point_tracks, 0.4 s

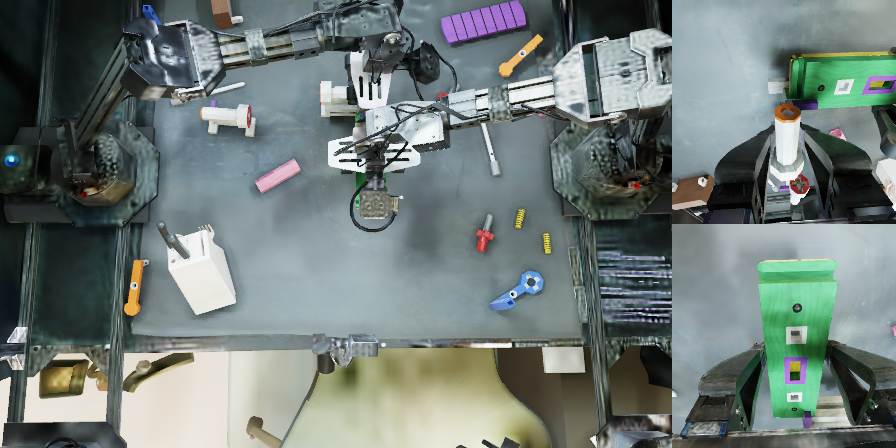R 63 -105 1021, 1 18 98, -100 0 1, 54. L 30 -234 1004, -16 23 96, 2 97 -23, 20. Camera 1039, -1 -18 -98
0: (374.2, 145.7, 0.903)
1: (390.8, 166.4, 1.021)
2: (350.3, 166.5, 1.021)
10: (367.4, 58.9, 0.889)
11: (353.3, 103.8, 0.999)
12: (352.6, 83.0, 1.008)

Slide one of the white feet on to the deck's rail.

0: (374.2, 145.8, 0.903)
1: (379.5, 166.6, 1.021)
2: (361.7, 166.6, 1.021)
10: (375.7, 59.8, 0.888)
11: (360.1, 99.1, 1.001)
12: (359.8, 88.8, 1.006)
